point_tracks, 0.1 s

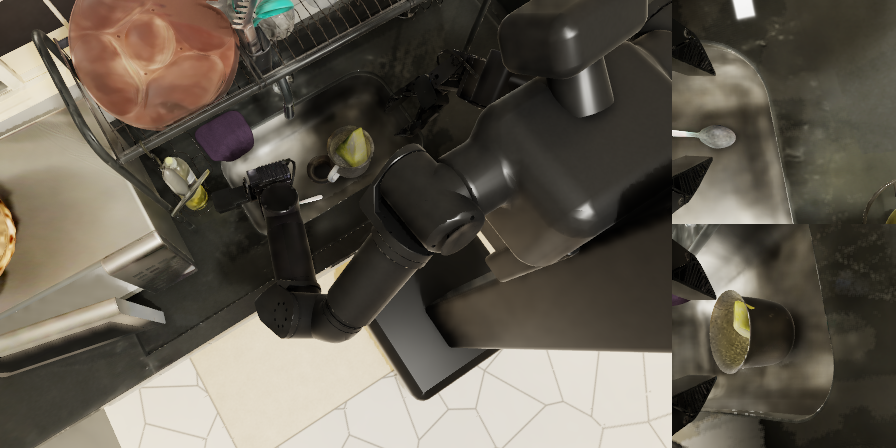R 150 -266 1243, -61 40 69, 34 91 -23, 68. L -168 -37 1251, -8 25 97, -32 -92 21, 73. Camera 1216, 0 -25 -97
0: (426.7, 96.5, 1.161)
1: (387.0, 108.9, 1.253)
2: (399.1, 137.6, 1.233)
10: (270.2, 196.2, 1.135)
11: (267.8, 193.9, 1.261)
12: (278.0, 226.2, 1.241)

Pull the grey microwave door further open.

0: (428.4, 96.3, 1.160)
1: (388.7, 108.9, 1.253)
2: (401.0, 137.6, 1.232)
10: (270.3, 197.3, 1.133)
11: (267.0, 194.8, 1.258)
12: (277.5, 227.6, 1.238)
